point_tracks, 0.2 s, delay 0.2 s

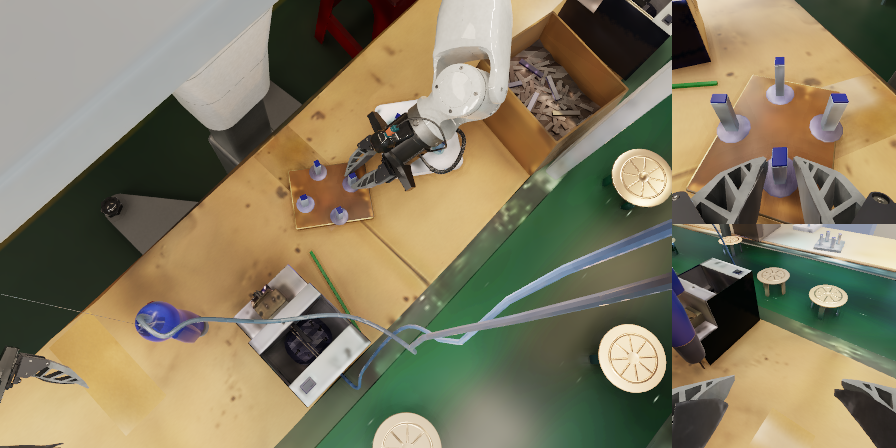R -353 250 712, 78 31 54, -23 95 -21, 79. L 32 -82 978, -68 46 57, -41 -89 22, 19. Camera 968, 0 -24 -97
0: (-40.8, 403.9, 0.647)
1: (77.9, 377.4, 0.722)
2: (52.9, 455.0, 0.701)
10: (404.4, 141.7, 0.909)
11: (349.6, 168.8, 0.982)
12: (358.6, 187.4, 0.973)

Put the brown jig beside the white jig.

10: (415.0, 131.5, 0.884)
11: (354.4, 153.0, 0.960)
12: (370.5, 186.1, 0.945)
